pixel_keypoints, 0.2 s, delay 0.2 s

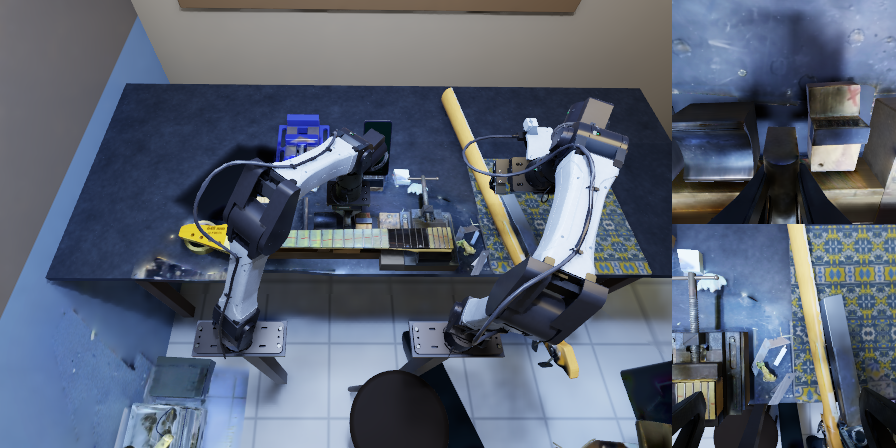R 380 -86 764, -1 8 100, 100 0 1, 97. L 29 -32 926, -1 48 88, 100 2 0, 18. Camera 873, 1 -49 -87

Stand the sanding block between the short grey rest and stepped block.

R712420500649439500707441500 L512456539514493535507493535
